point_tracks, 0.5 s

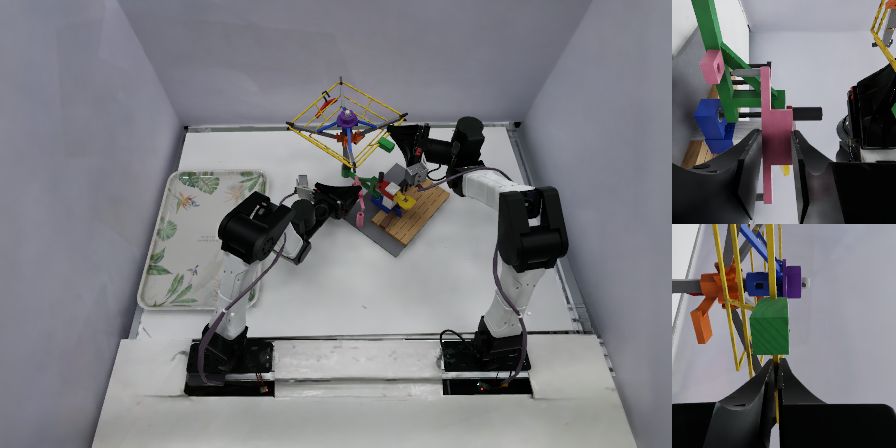R 139 -229 939, -97 -21 14, -2 -49 -87, 4. L 52 -91 1034, 60 -70 38, -3 -50 -87, 23. Camera 959, 0 -50 -87
0: (439.7, 141.0, 0.922)
1: (391.0, 135.8, 0.949)
2: (392.1, 129.1, 0.929)
10: (328.3, 221.4, 0.988)
11: (355.0, 186.5, 1.015)
12: (354.8, 195.6, 1.053)

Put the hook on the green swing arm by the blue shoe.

0: (442.8, 141.1, 0.921)
1: (393.5, 138.7, 0.956)
2: (395.4, 127.0, 0.920)
10: (328.3, 221.4, 0.988)
11: (355.0, 189.0, 1.026)
12: (354.8, 193.2, 1.043)
